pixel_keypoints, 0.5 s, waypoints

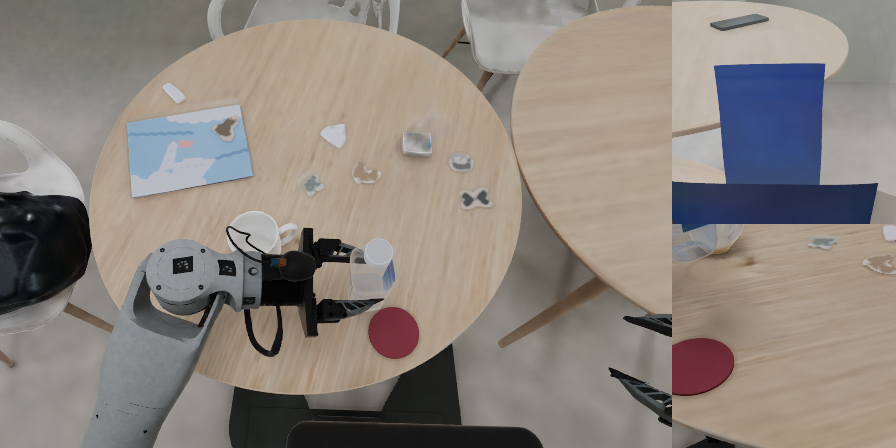R 383 162 524, -75 -26 61, 55 -74 37, 82. L 55 79 569, 96 4 28, 8 92 -39, 57. Camera 759, 0 -41 -91

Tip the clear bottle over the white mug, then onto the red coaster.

R887752500777734500798634500 L499635567575657571573621542
